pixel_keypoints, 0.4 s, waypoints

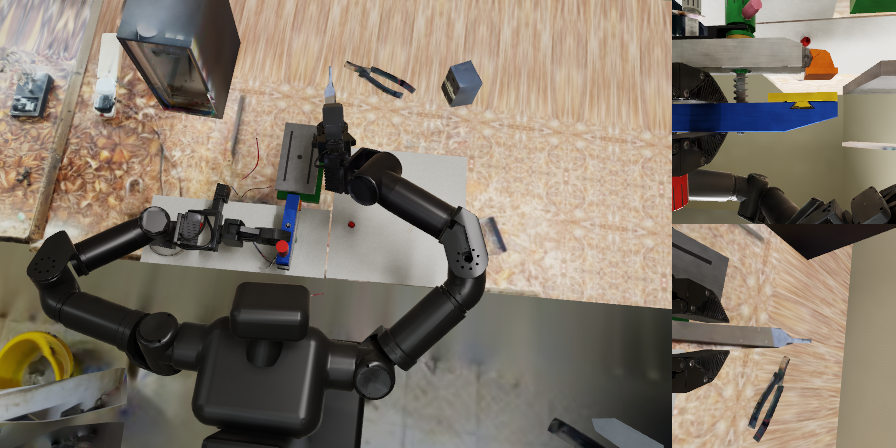R -11 -258 1362, -4 -55 83, 100 -6 2, 28. L -128 37 1339, 99 10 -2, 1 -29 -96, 26. Camera 1445, 0 -28 -96

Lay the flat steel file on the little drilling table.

R467382516468353515475353514 L405515500450520510451523491
